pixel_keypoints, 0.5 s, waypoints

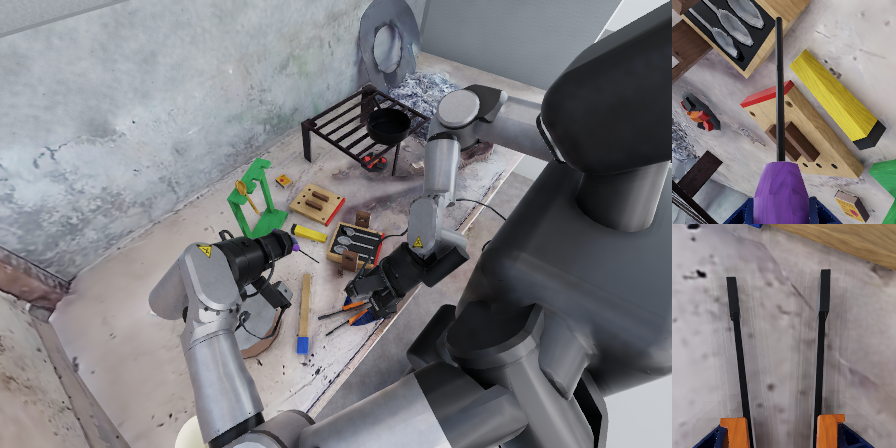R 41 223 740, -59 66 47, -41 -75 52, 43. L -109 46 692, 39 -12 91, -78 47 40, 22. Camera 750, 0 -57 -82

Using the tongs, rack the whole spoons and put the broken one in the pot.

R548592499520644507512621492 L421546500450532494457526506
